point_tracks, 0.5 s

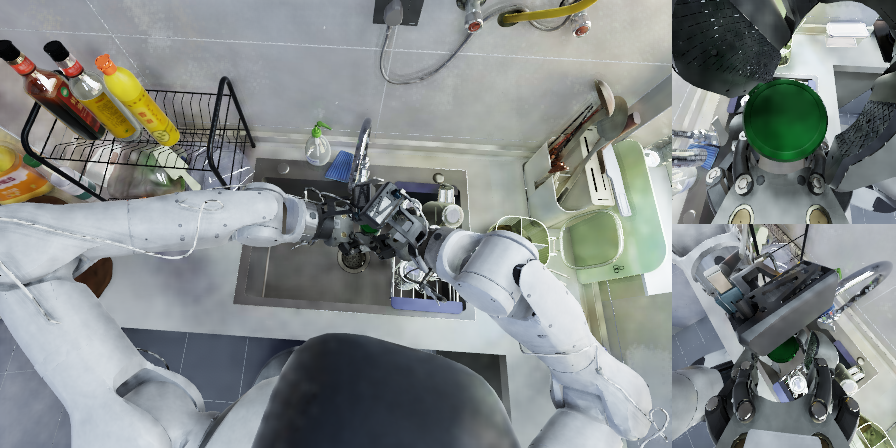R 64 -4 638, -65 -29 70, 61 -75 26, 64. L 85 21 703, 89 14 44, 1 95 -32, 49. Camera 931, 0 -32 -95
0: (422.7, 242.8, 0.553)
1: (356.6, 239.2, 0.627)
2: (382.6, 205.7, 0.649)
10: (324.7, 226.2, 0.650)
11: (377.6, 250.5, 0.692)
12: (376.0, 218.6, 0.714)

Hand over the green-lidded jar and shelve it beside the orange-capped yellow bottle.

0: (438.3, 253.0, 0.548)
1: (369.7, 248.1, 0.621)
2: (395.8, 213.8, 0.643)
10: (313.8, 226.0, 0.647)
11: (367.3, 239.6, 0.695)
12: (366.6, 227.0, 0.704)
